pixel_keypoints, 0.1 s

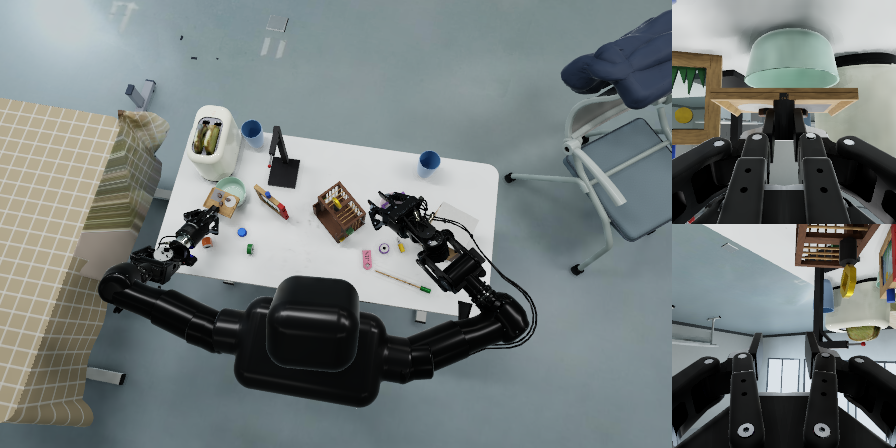R 119 -74 1222, -49 -51 71, -79 60 -12, 38. L -416 -48 1411, 37 -62 69, -91 -40 13, 16. Camera 1444, -1 -28 -96

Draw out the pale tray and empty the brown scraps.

R564493500548453500531473500 L357509508376475507381478509
